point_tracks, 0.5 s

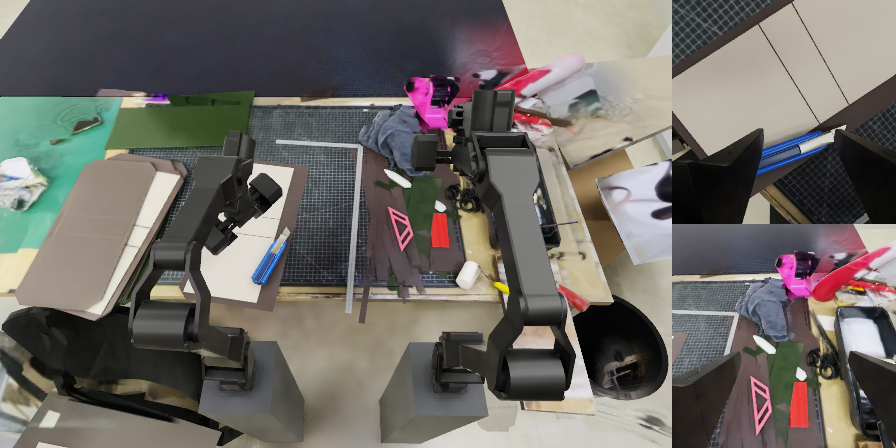R 225 -140 759, 2 -29 96, 100 3 -1, 86. L -196 2 861, -10 33 94, 67 -68 31, 55. Camera 851, -1 -53 -85
0: (475.2, 158.2, 0.644)
1: (427.3, 148.9, 0.759)
2: (483.7, 150.2, 0.758)
10: (236.9, 203.7, 0.749)
11: (257.2, 213.3, 0.873)
12: (231.4, 236.9, 0.850)

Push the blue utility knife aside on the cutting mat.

10: (234.6, 219.9, 0.800)
11: (255.0, 236.5, 0.919)
12: (237.4, 263.4, 0.882)
